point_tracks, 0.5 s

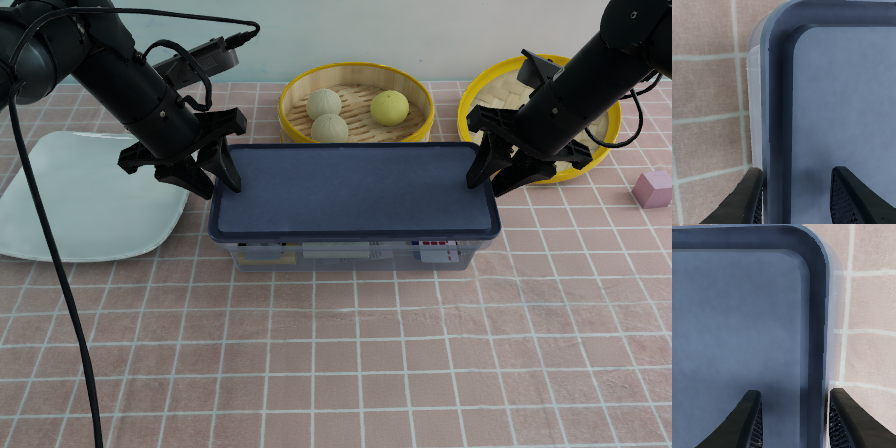R 171 -51 632, -42 53 74, 91 24 34, 27. L -131 -47 629, 40 53 74, 91 -25 -32, 28. Camera 526, 0 -69 -73
0: (564.5, 105.6, 0.543)
1: (470.8, 173.3, 0.624)
2: (504.9, 184.5, 0.640)
10: (148.9, 108.3, 0.540)
11: (237.1, 176.1, 0.622)
12: (200.9, 187.6, 0.637)

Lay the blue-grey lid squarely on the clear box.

0: (558.5, 117.4, 0.556)
1: (467.3, 183.7, 0.635)
2: (500.6, 194.9, 0.651)
10: (152.4, 118.5, 0.551)
11: (238.6, 184.6, 0.632)
12: (204.1, 195.8, 0.647)
